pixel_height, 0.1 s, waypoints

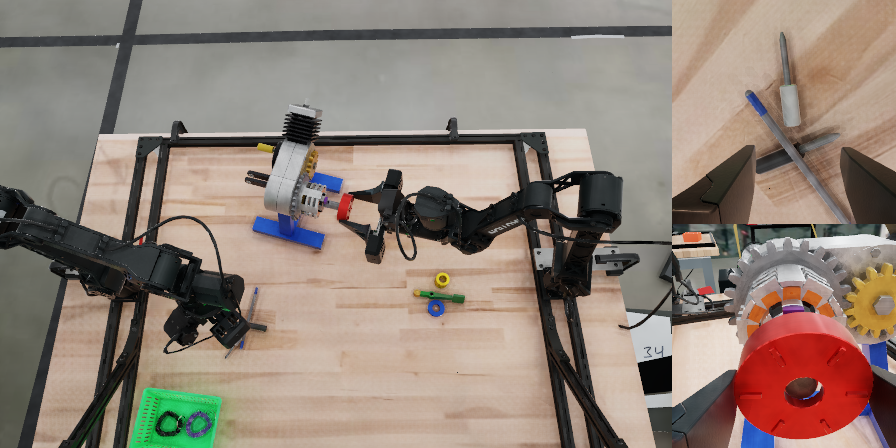R 2 899 401, -95 15 29, 29 0 96, 58. L -247 982 190, 23 95 -22, -70 32 64, 39. Camera 1053, -2 92 38, 100 3 0

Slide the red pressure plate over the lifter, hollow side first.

R346208155499500500489 L227322071500501500499
